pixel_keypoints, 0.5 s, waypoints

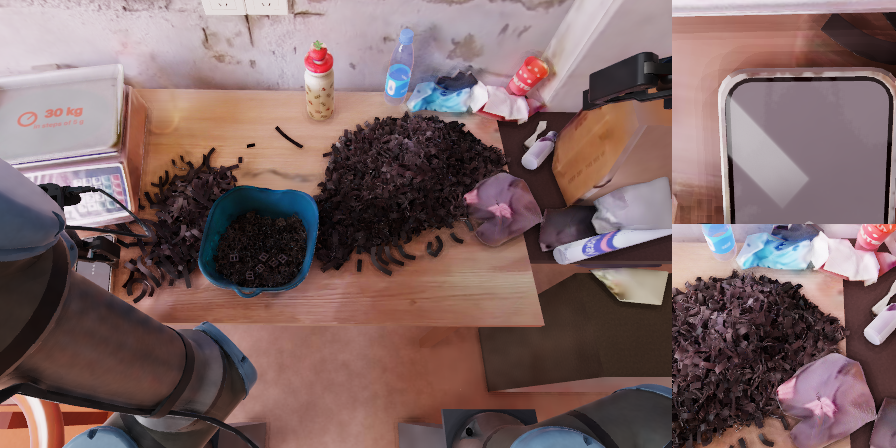R 320 -136 423, -2 -5 100, 100 -2 2, 87. L -487 89 772, -1 45 90, 98 -15 9, 88. Camera 750, 1 -44 -90

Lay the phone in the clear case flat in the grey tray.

R883256500738318500837316500 L223531503286561502234573502
